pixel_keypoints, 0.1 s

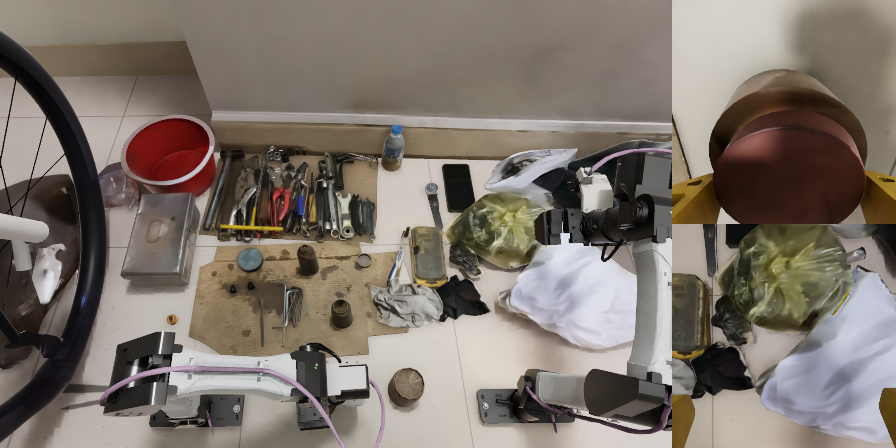R 449 10 788, -2 7 100, 100 -3 3, 94. L -43 363 851, 0 50 87, 9 86 -50, 70. Camera 994, -1 -51 -86

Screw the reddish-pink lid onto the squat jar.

R773502500 L477745499480799494479719503
